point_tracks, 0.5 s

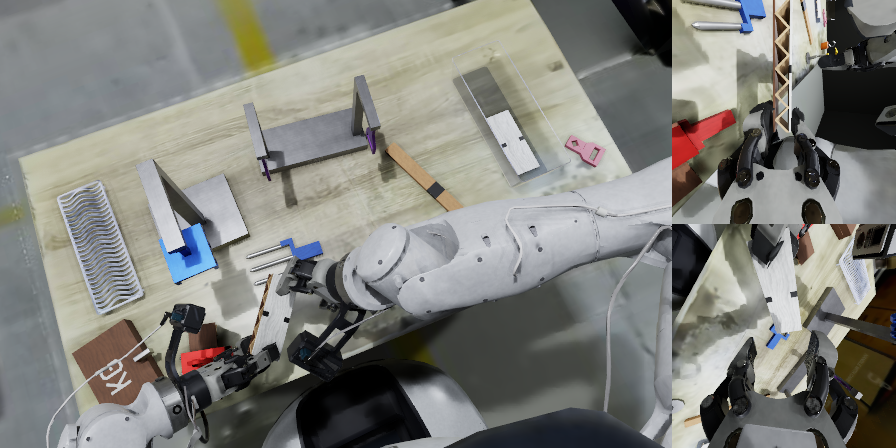R -51 102 765, -54 22 81, -77 -53 -37, 71. L -108 200 786, 76 -32 57, 55 -15 -82, 20. Camera 908, 0 -26 -96
0: (346.3, 281.0, 0.667)
1: (325.7, 304.7, 0.781)
2: (278.7, 276.2, 0.748)
10: (197.3, 390.0, 0.718)
11: (273.2, 352.1, 0.770)
12: (262.0, 350.7, 0.803)

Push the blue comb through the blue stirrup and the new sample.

0: (360.2, 241.5, 0.717)
1: (333.6, 279.8, 0.817)
2: (303.6, 242.5, 0.808)
10: (192.2, 395.0, 0.718)
11: (257.4, 338.2, 0.762)
12: (254.7, 339.0, 0.780)
